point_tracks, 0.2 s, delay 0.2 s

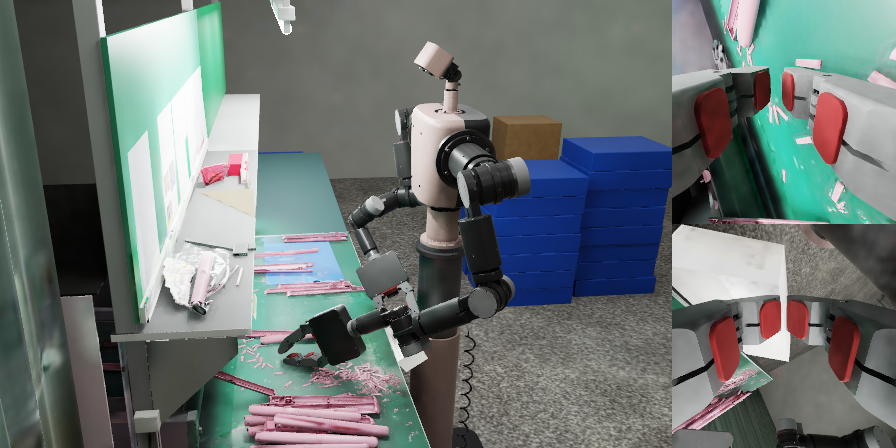R 235 339 2021, 40 83 -38, 87 -47 -11, 9. L -147 384 1888, -73 38 57, 44 90 -3, 22. Camera 1027, 0 -94 -34
0: (394.3, 298.7, 2.067)
1: (407.0, 334.5, 2.023)
2: (415.2, 330.2, 2.019)
10: (314.9, 344.2, 1.820)
11: (288.8, 362.0, 1.887)
12: (282.4, 348.8, 1.889)

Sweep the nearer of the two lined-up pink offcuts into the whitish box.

0: (394.4, 298.7, 2.067)
1: (407.1, 334.4, 2.023)
2: (415.2, 330.2, 2.019)
10: (315.2, 344.0, 1.821)
11: (289.1, 361.7, 1.889)
12: (282.8, 348.5, 1.890)
